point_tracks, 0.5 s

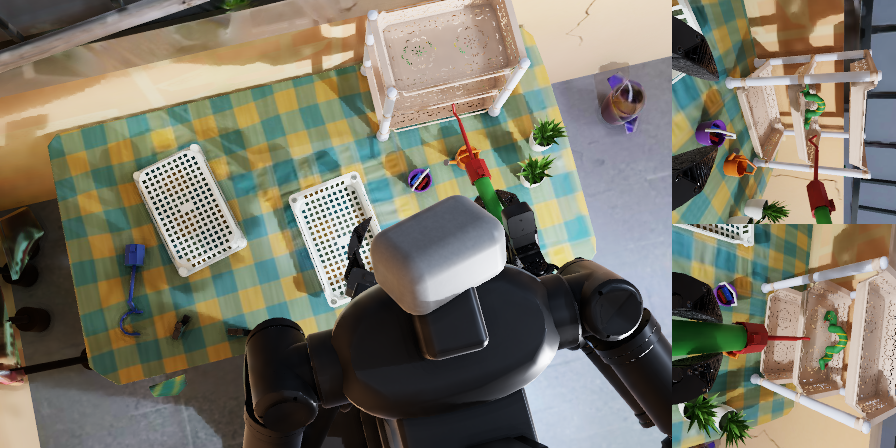R 290 -50 1585, -18 -61 77, 95 -32 -3, 30. L 103 1 1690, 31 -89 35, 95 31 -4, 65. Camera 1798, 0 -15 -99
0: (510.9, 237.0, 1.493)
1: (476.5, 201.6, 1.586)
2: (501.6, 193.2, 1.584)
10: (369.7, 278.7, 1.648)
11: (407.0, 231.2, 1.688)
12: (367.0, 218.1, 1.692)

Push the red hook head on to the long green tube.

0: (505.2, 221.9, 1.493)
1: (478.7, 184.9, 1.585)
2: (488.7, 181.6, 1.585)
10: (369.7, 278.7, 1.648)
11: (407.1, 231.2, 1.688)
12: (367.2, 218.2, 1.691)
